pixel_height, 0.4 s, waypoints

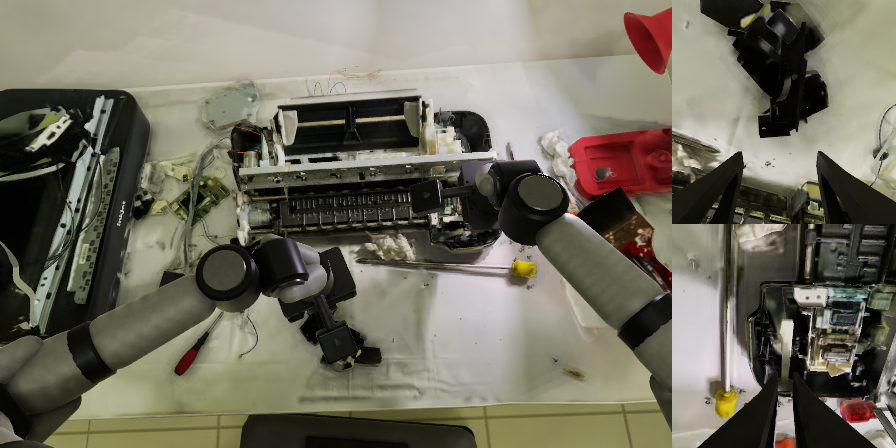R 162 808 322, -6 100 2, -7 -3 100, 10. L -76 805 198, 1 100 0, -93 1 -37, 53. Camera 888, -6 93 36, 100 6 0

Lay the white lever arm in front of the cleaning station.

R477216069498502494495 L319298082499500501501
